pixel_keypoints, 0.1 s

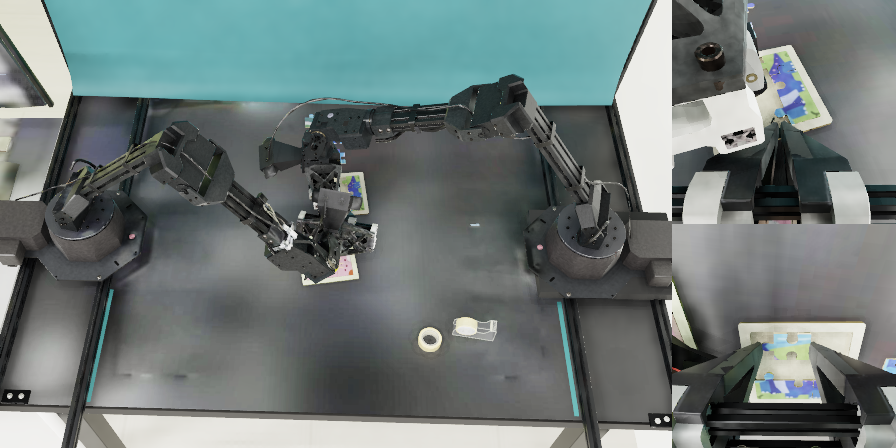R -25 -59 1519, -1 55 83, -9 -83 55, 37. L 17 -23 1507, 21 -50 84, 97 17 -14, 0. Camera 1254, 0 -56 -83

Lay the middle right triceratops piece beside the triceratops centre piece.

R487398500488460507488448494 L493534505510490506500488506
